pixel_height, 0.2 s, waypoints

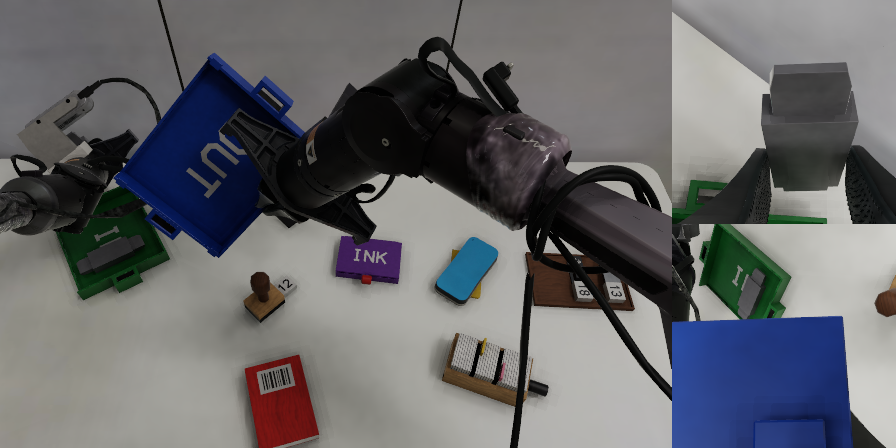R -65 425 344, -50 81 32, 74 59 -34, 3. L -367 603 562, -28 57 77, 78 -33 53, 31. Camera 688, 0 80 59, 100 0 0

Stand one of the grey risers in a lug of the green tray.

R272199264500500500497 L078164098497500525469
